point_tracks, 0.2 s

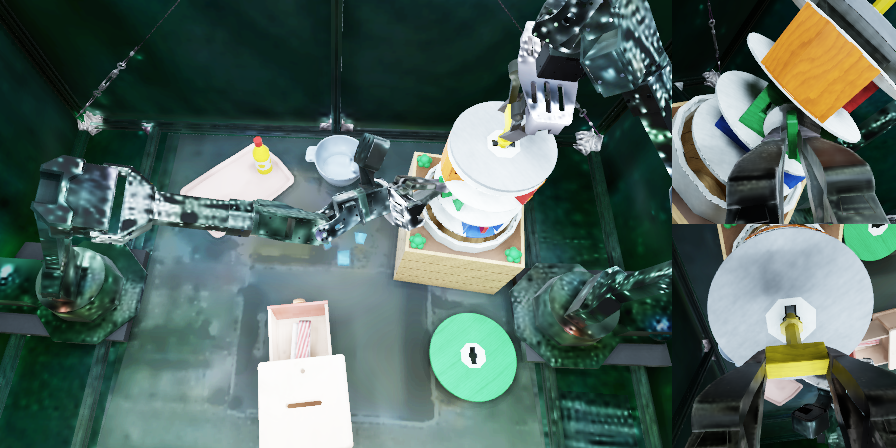R 239 -137 617, 1 42 91, -11 90 -42, 42. L 169 -57 738, 93 -32 18, 29 34 -89, 7. Camera 927, 1 -41 -91
0: (551.9, 54.4, 0.508)
1: (513.5, 103.5, 0.630)
2: (515.8, 141.2, 0.604)
10: (373.1, 211.5, 0.716)
11: (446.0, 190.6, 0.726)
12: (437.6, 186.0, 0.751)

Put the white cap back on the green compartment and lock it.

0: (552.0, 54.4, 0.508)
1: (514.3, 116.0, 0.621)
2: (515.0, 128.1, 0.613)
10: (374.2, 211.9, 0.718)
11: (445.9, 190.8, 0.731)
12: (439.6, 187.2, 0.749)
